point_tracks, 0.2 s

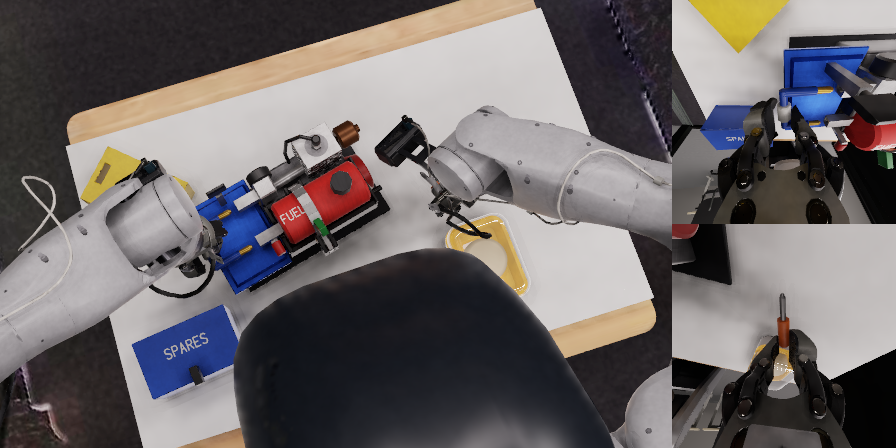R 172 -38 1251, 0 20 98, 69 -71 14, 13. L -183 36 1174, 10 15 98, 85 -53 0, 17. Camera 1270, 0 -20 -98
0: (463.0, 178.7, 1.133)
1: (443.5, 206.7, 1.248)
2: (458.3, 191.0, 1.253)
10: (181.8, 238.6, 1.056)
11: (216.9, 242.8, 1.174)
12: (194.3, 256.9, 1.174)

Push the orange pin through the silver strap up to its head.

0: (462.1, 178.3, 1.118)
1: (446.1, 202.4, 1.235)
2: (454.8, 192.5, 1.237)
10: (181.3, 239.0, 1.057)
11: (210.8, 246.5, 1.175)
12: (198.8, 254.0, 1.175)
